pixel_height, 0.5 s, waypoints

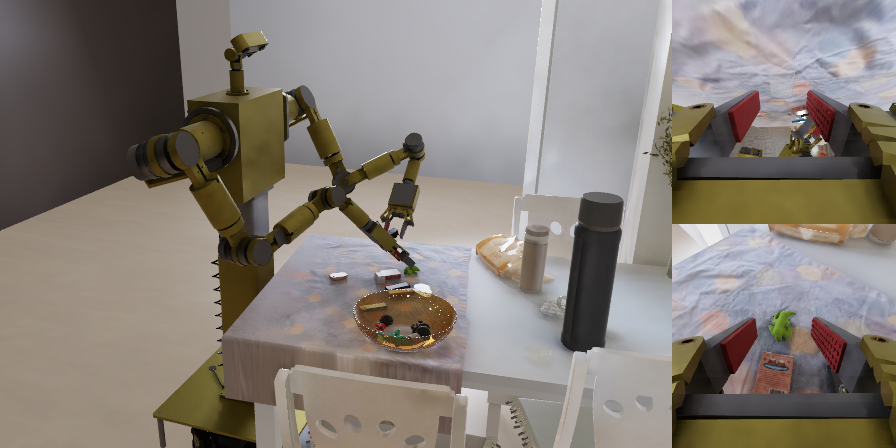R 220 818 1901, 63 71 30, 46 -2 -89, 60. L 200 807 2111, -29 64 -71, 92 -1 -39, 52. Camera 871, 0 34 94, 100 0 0

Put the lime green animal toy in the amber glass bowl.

R410263039500500500501 L393234064500500500501
